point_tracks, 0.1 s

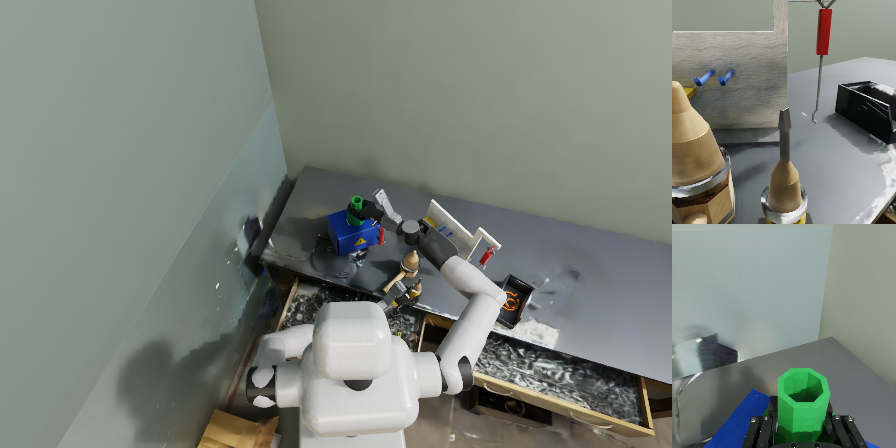R 79 -71 1374, -71 -38 59, 67 -63 40, 39. L 305 267 1373, 80 -27 54, 55 69 -48, 35. Camera 1340, -2 -56 -83
0: (380.4, 217.3, 1.304)
1: (351.2, 210.5, 1.362)
2: (361.0, 201.3, 1.386)
10: (392.2, 304.5, 1.308)
11: (418.8, 298.1, 1.359)
12: (409.6, 287.1, 1.386)

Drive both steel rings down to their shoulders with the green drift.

0: (380.4, 217.3, 1.304)
1: (354.6, 207.4, 1.370)
2: (357.9, 204.3, 1.378)
10: (392.1, 304.6, 1.308)
11: (415.8, 294.6, 1.368)
12: (412.5, 290.6, 1.377)
